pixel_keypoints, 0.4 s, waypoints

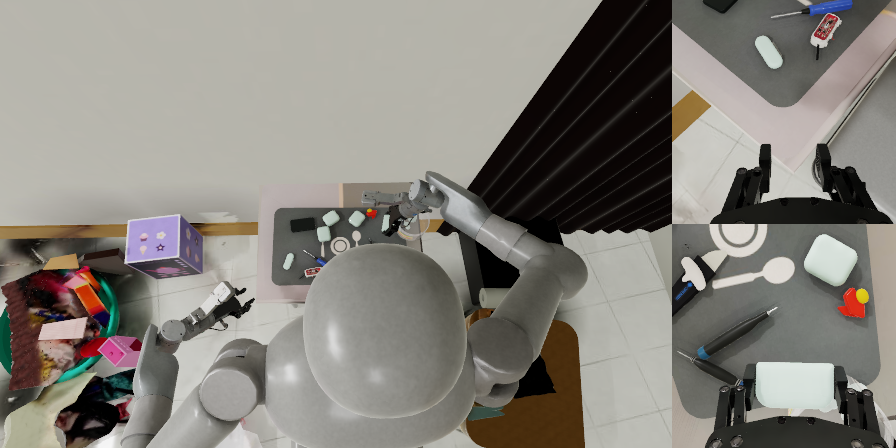R 169 -4 1217, -30 29 91, 19 -91 35, 59. L -277 223 1147, 56 -26 78, 68 68 -26, 35. Camera 1263, -1 -36 -93

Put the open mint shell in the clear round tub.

R591468523574501525576474521 L378635500417620499404597501
